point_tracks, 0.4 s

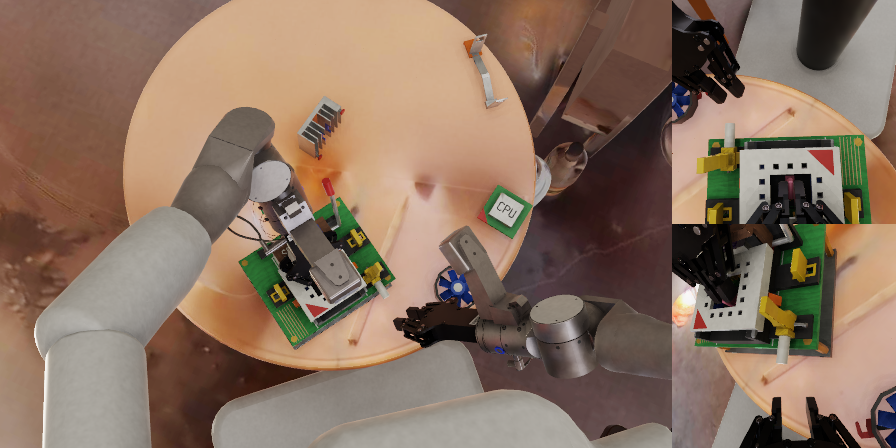R 103 135 1243, -68 1 73, 65 -44 62, 23. L -17 77 1214, 27 60 75, -83 54 -13, 5. Camera 1304, 0 -23 -97
0: (475.7, 325.6, 1.156)
1: (399.1, 326.6, 1.230)
2: (417.2, 311.4, 1.257)
10: (297.4, 227.9, 1.124)
11: (316.2, 284.4, 1.212)
12: (331.3, 274.5, 1.215)

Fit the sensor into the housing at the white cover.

0: (475.5, 325.5, 1.156)
1: (399.0, 326.5, 1.230)
2: (417.0, 311.4, 1.257)
10: (296.8, 228.4, 1.127)
11: (317.1, 283.7, 1.216)
12: (329.1, 275.9, 1.218)
